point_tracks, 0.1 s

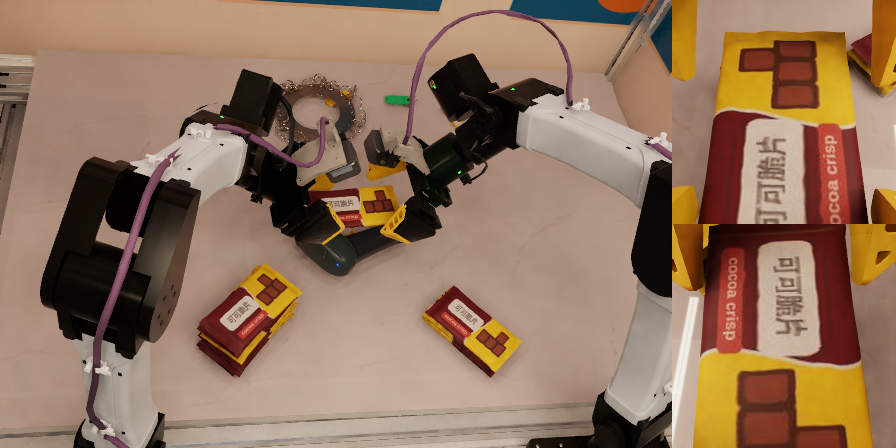R 63 -31 963, -76 48 43, -17 -79 59, 92. L -7 -26 943, 69 31 65, 19 79 -58, 65. Camera 887, 14 -58 -80
0: (454.3, 155.6, 0.911)
1: (390.4, 233.8, 0.930)
2: (373.8, 171.1, 0.996)
10: (263.9, 173.1, 0.865)
11: (337.3, 230.1, 0.918)
12: (325.3, 181.2, 0.968)

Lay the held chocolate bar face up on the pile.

0: (454.4, 156.2, 0.905)
1: (390.0, 234.9, 0.923)
2: (372.2, 170.8, 0.989)
10: (263.6, 172.9, 0.864)
11: (334.5, 217.4, 0.929)
12: (328.3, 192.5, 0.955)
